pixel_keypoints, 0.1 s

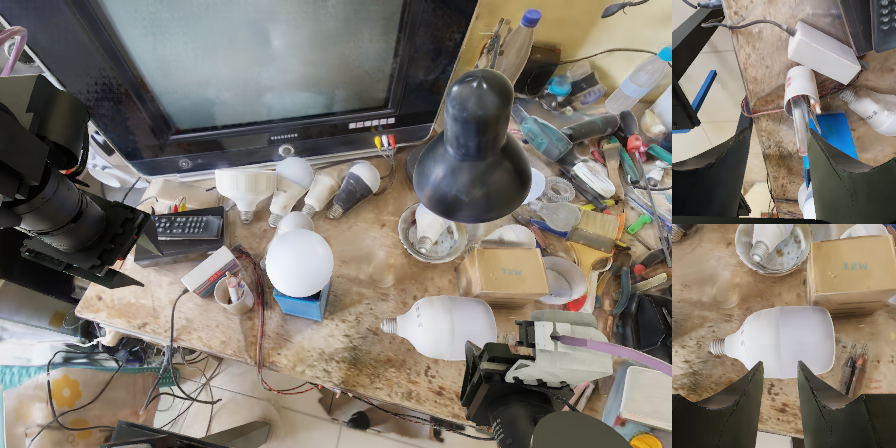R 177 151 414, 8 -57 82, 100 9 -4, 25. L -259 54 455, -13 41 90, 33 -84 43, 44. Camera 628, 0 -45 -89

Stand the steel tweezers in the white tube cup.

done
